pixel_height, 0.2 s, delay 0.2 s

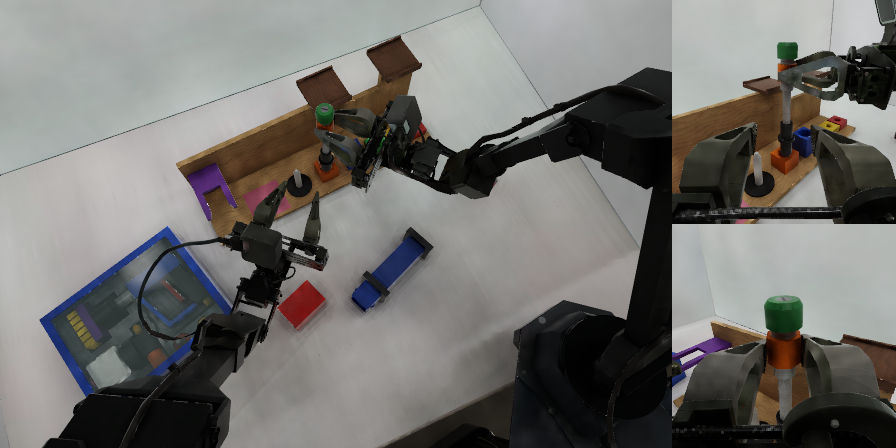R -22 585 389, -90 0 43, 43 4 90, 26. L -63 615 282, 31 1 95, 95 0 -31, 48. Camera 763, -1 94 35, 100 1 0

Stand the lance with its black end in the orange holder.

R326127171501500499474 L299194149500500500501
